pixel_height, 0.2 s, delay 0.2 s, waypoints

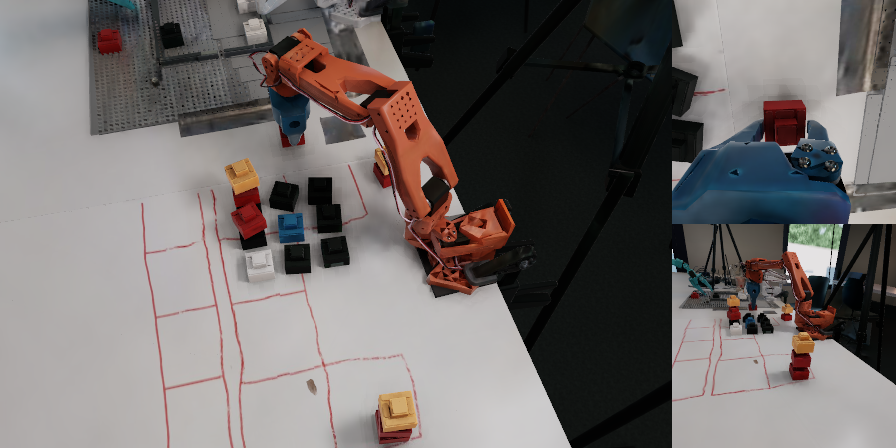R -63 623 533, -5 100 7, -19 -8 98, 31. Camera 658, 0 85 52, 100 0 0

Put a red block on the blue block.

R284178074504497503486
